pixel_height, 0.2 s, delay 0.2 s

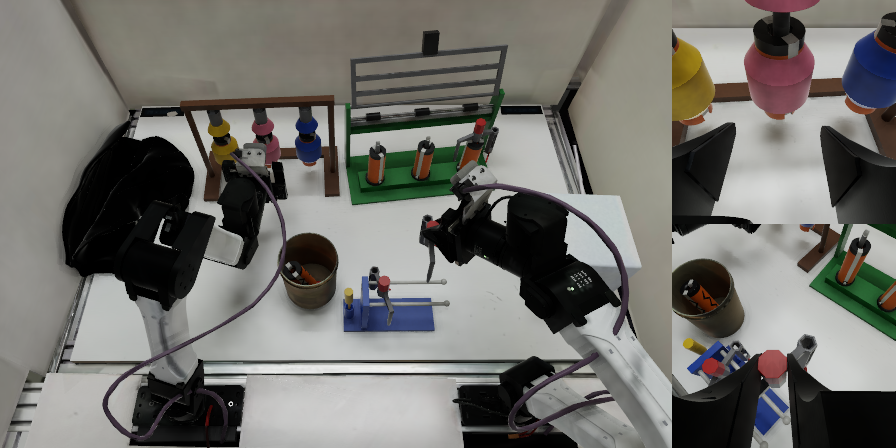R 150 684 411, -66 33 67, 71 1 70, 20. L -178 849 666, 7 8 99, 100 -1 -7, 73. Camera 954, -1 85 52, 100 2 0

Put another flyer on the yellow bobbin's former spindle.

R442186296504541500480 L263170105500500500501
